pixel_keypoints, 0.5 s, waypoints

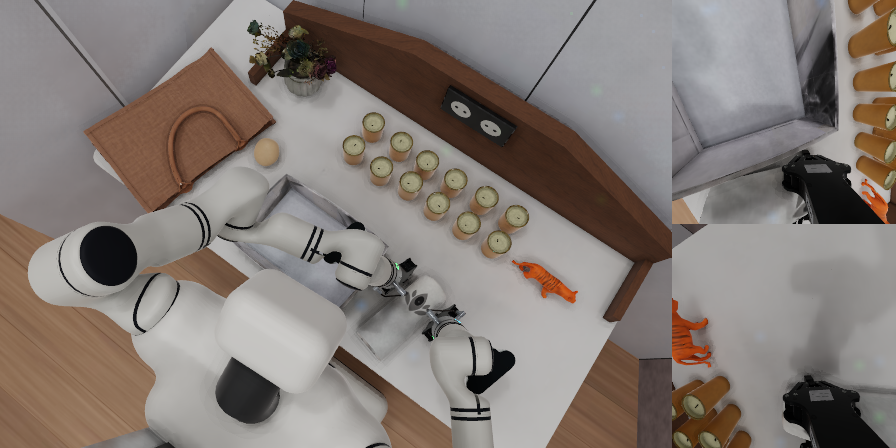R 219 202 1090, 5 1 100, -74 67 3, 0. L 149 120 1111, 35 18 92, 71 -69 -14, 0. Camera 1118, -1 -27 -96

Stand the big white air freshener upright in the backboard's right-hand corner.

R607649503602629503595638503 L558580500575583500568592500
